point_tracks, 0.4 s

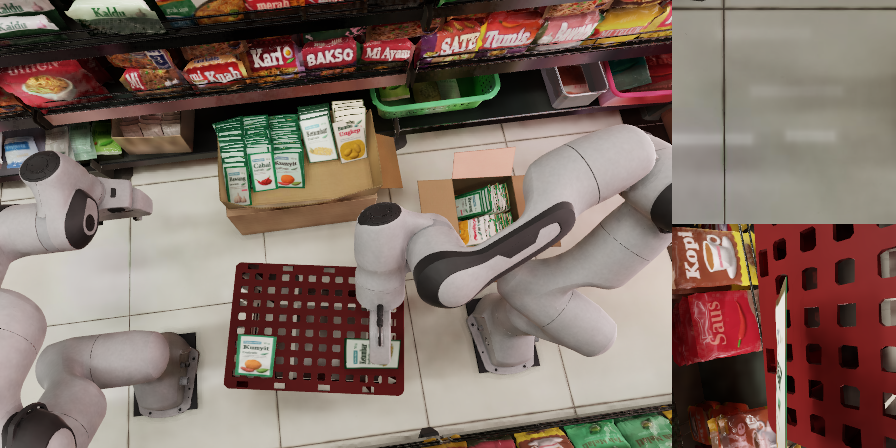R 87 223 843, 6 85 52, 9 -53 85, 2. L -518 -13 1025, 0 32 95, 99 -12 4, 78. Camera 1273, 0 -28 -96
0: (380.2, 290.9, 0.780)
1: (380.4, 342.5, 0.834)
2: (380.5, 334.2, 0.852)
10: (90.1, 199.9, 0.911)
11: (138.4, 216.2, 1.027)
12: (96.7, 221.2, 1.023)

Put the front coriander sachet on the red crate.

0: (379.7, 302.5, 0.799)
1: (382.9, 353.9, 0.848)
2: (382.2, 346.5, 0.865)
